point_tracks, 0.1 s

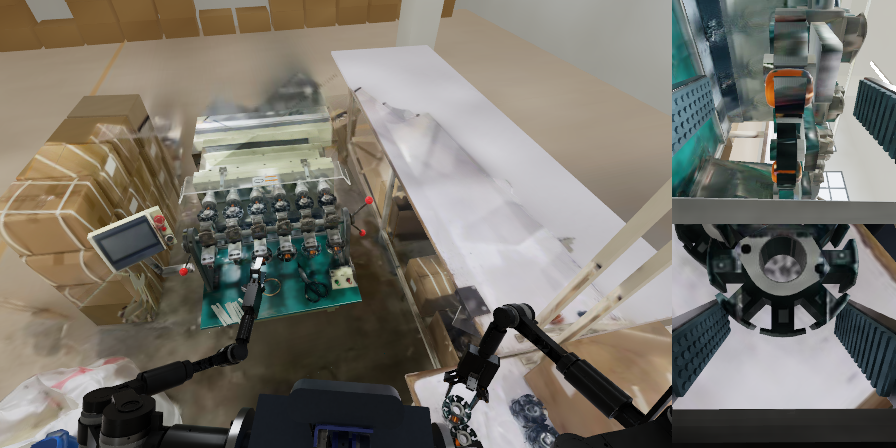R 394 565 1054, -21 89 41, -89 -35 30, 68. L -295 164 1307, 6 -73 68, 2 -68 -74, 83. Camera 1297, 1 -68 -73
0: (473.1, 374.2, 1.004)
1: (472.9, 407.4, 1.041)
2: (445.3, 393.3, 1.068)
10: (255.0, 291.6, 1.226)
11: (259.8, 257.5, 1.270)
12: (263.7, 272.6, 1.345)

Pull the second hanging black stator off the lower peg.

0: (479.8, 389.5, 0.979)
1: (473.3, 419.6, 1.022)
2: (457.9, 412.2, 1.035)
10: (255.0, 291.6, 1.226)
11: (259.8, 257.4, 1.269)
12: (263.7, 272.7, 1.346)
